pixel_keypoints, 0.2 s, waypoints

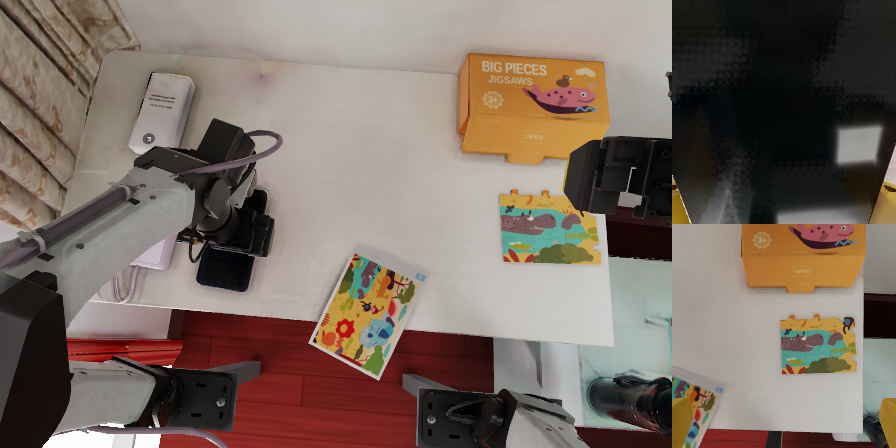R 285 -47 414, 2 -22 97, 100 6 -1, 94. L -165 22 700, -1 28 96, 99 16 -4, 80. Camera 698, 0 -26 -97

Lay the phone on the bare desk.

R887456499739421500856432500 L378487500425527500370514500
